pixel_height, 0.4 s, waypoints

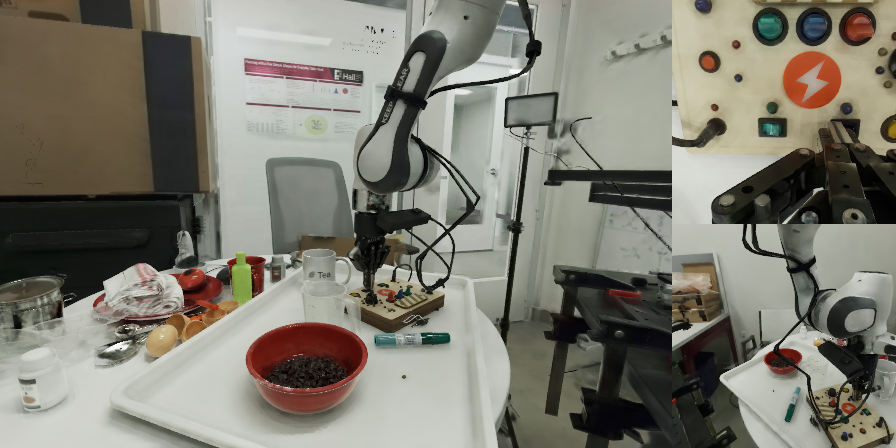R 78 261 708, 0 100 1, -74 0 -67, 0. Camera 312, 0 17 98, 100 -1 0

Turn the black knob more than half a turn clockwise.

R371273081499475500500
